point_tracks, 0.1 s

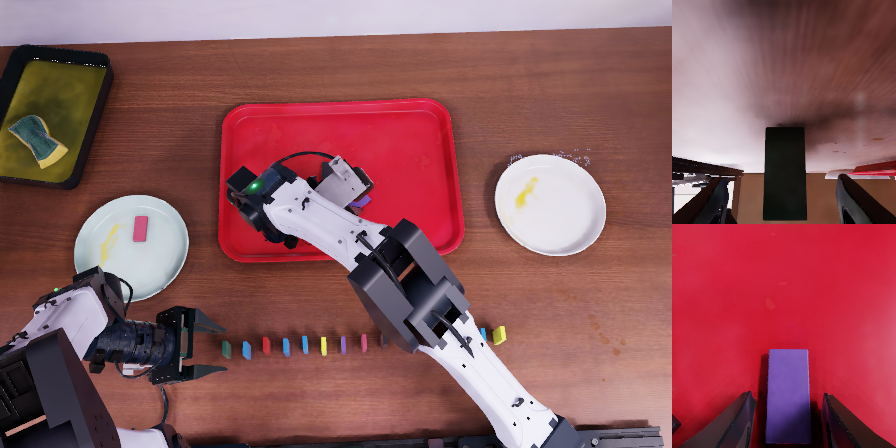R 25 -32 964, 60 -16 79, 59 75 -29, 31. L -176 189 855, 72 22 66, -5 -93 37, 53. Camera 902, 0 -36 -93
0: (305.3, 215.6, 0.869)
1: (341.7, 193.8, 0.971)
2: (359.7, 216.1, 0.956)
10: (142.7, 343.2, 0.776)
11: (218.9, 325.8, 0.868)
12: (217.7, 374.8, 0.841)

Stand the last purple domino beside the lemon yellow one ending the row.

0: (304.9, 216.0, 0.868)
1: (343.1, 197.4, 0.969)
2: (356.6, 214.1, 0.957)
10: (142.1, 342.4, 0.775)
11: (218.5, 324.7, 0.868)
12: (217.1, 374.3, 0.841)
